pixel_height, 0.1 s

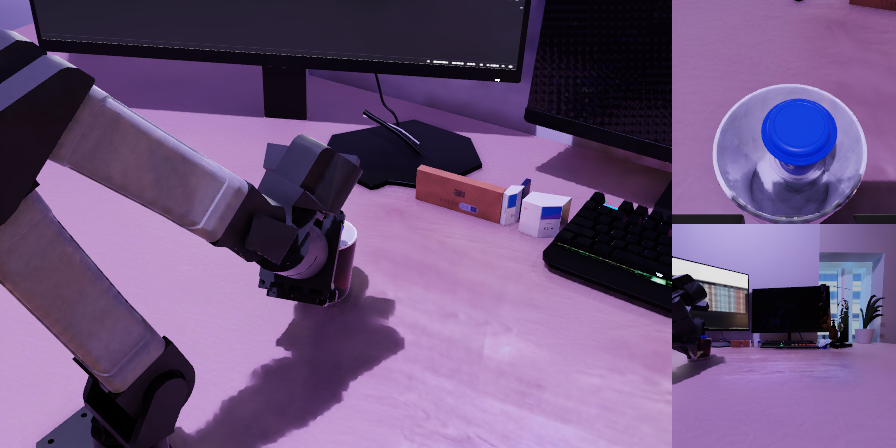R -31 580 752, 14 63 76, 97 4 -22, 12. Camera 611, 0 54 84, 100 0 0

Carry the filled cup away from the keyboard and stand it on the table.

R304285037509500493488
